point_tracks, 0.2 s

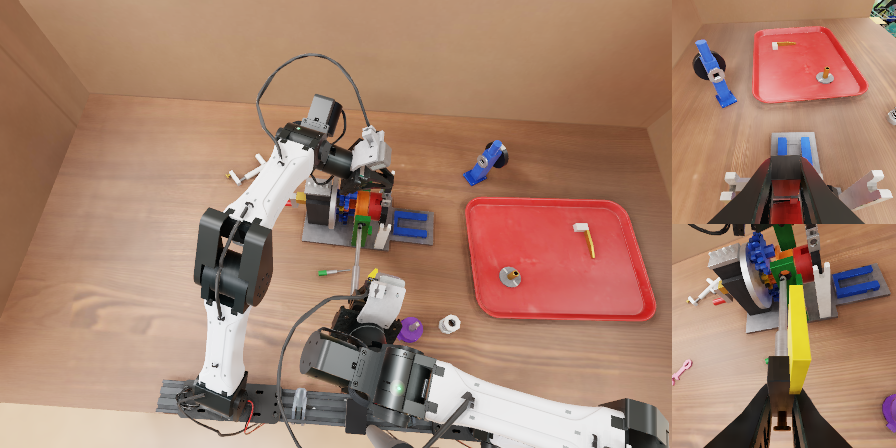R 41 129 673, -5 -47 88, 94 27 20, 14. L 105 -89 787, 89 28 36, -12 91 -40, 18. Camera 868, 2 -40 -92
0: (368.1, 349.0, 0.567)
1: (350.4, 295.1, 0.670)
2: (368.3, 299.6, 0.677)
10: (335.2, 160.9, 0.744)
11: (386.4, 188.7, 0.779)
12: (387.7, 172.8, 0.795)

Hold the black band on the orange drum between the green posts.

0: (368.4, 344.3, 0.571)
1: (355.0, 292.2, 0.674)
2: (365.5, 294.9, 0.678)
10: (332.6, 160.6, 0.743)
11: (384.2, 185.3, 0.781)
12: (385.0, 175.9, 0.790)
